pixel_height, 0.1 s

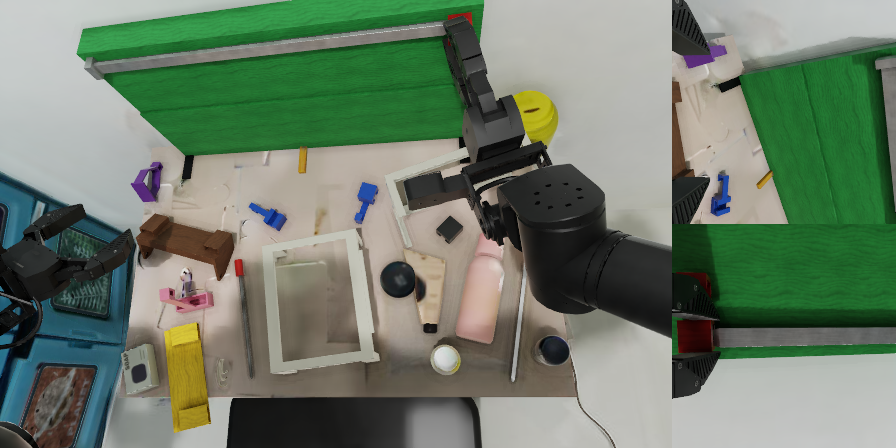R 50 522 433, -22 -7 97, 0 -100 -7, 31. L -520 647 266, 38 55 74, 89 0 -46, 108. Camera 829, -20 93 32, 98 21 0

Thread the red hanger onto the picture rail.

R458035308501501500469 L115217182
